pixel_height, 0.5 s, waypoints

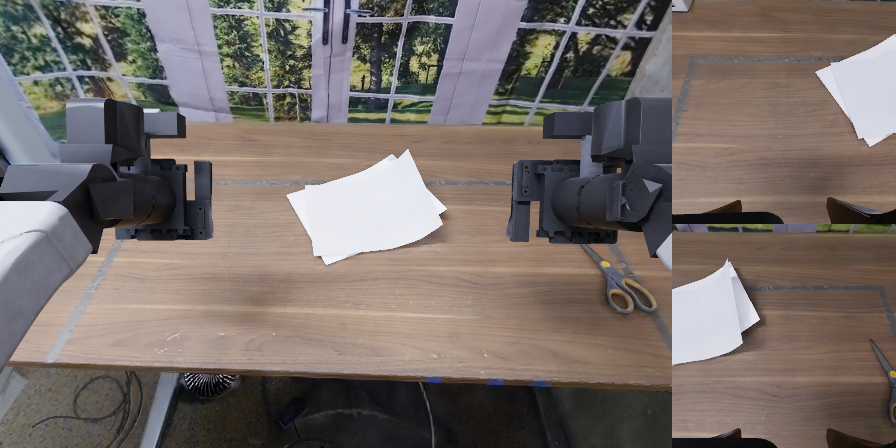R 281 416 374, 2 69 72, 100 0 -3, 74. L -225 417 385, 1 69 73, 100 -1 -1, 74. Camera 629, -1 73 69, 100 1 0

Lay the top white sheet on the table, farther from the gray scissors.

R502227172511489531476
